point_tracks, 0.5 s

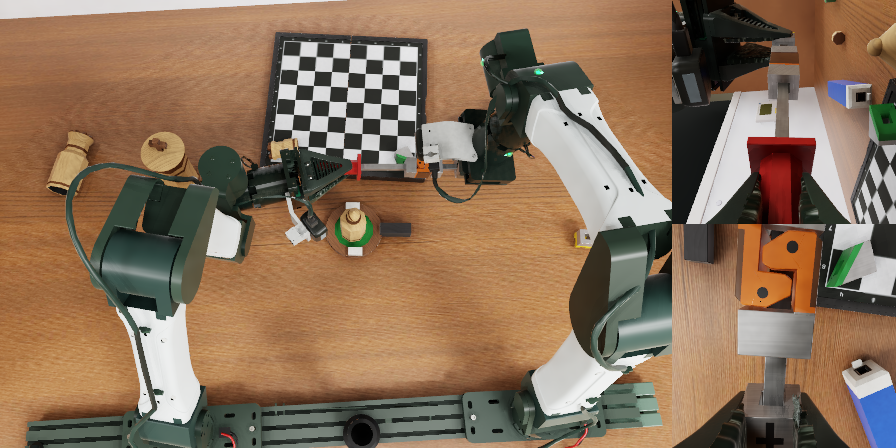R 190 -86 841, -20 24 95, -5 -97 24, 24. L 12 -84 842, 97 -23 6, -1 24 97, 20. Camera 895, -1 -33 -94
0: (501.6, 135.0, 0.728)
1: (464.5, 180.4, 0.836)
2: (461.5, 152.9, 0.847)
10: (265.3, 186.1, 0.835)
11: (343.4, 172.6, 0.862)
12: (344.0, 163.7, 0.823)

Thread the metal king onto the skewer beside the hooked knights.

0: (475.1, 135.0, 0.726)
1: (438.6, 172.6, 0.837)
2: (437.5, 159.9, 0.842)
10: (265.6, 185.7, 0.835)
11: (343.8, 170.3, 0.852)
12: (344.1, 165.8, 0.833)
